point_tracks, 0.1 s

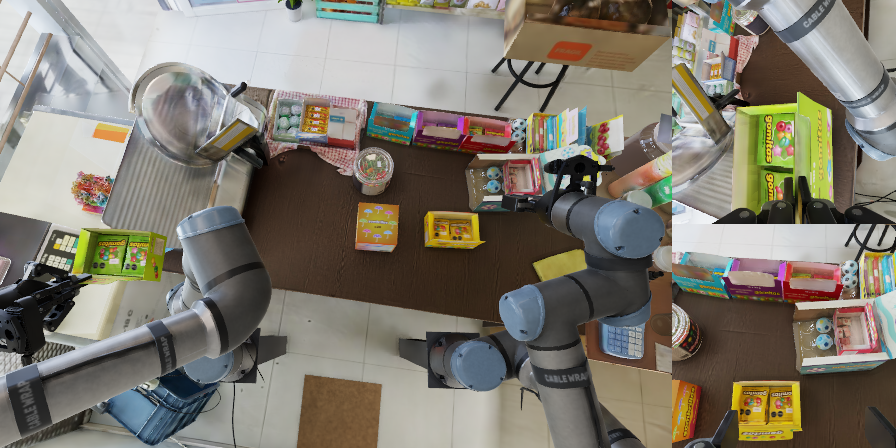R 423 -56 821, 3 -21 98, 100 4 -2, 87. L -476 106 698, 34 -25 91, -2 96 27, 7. Camera 1195, -2 -28 -96
0: (557.2, 207.9, 0.703)
1: (502.7, 197.9, 0.822)
2: (551.5, 199.7, 0.820)
10: (11.4, 309.5, 0.590)
11: (84.8, 286.6, 0.702)
12: (82.4, 273.6, 0.695)

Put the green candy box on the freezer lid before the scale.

10: (-36.1, 323.4, 0.614)
11: (46.1, 307.7, 0.723)
12: (47.4, 296.3, 0.716)
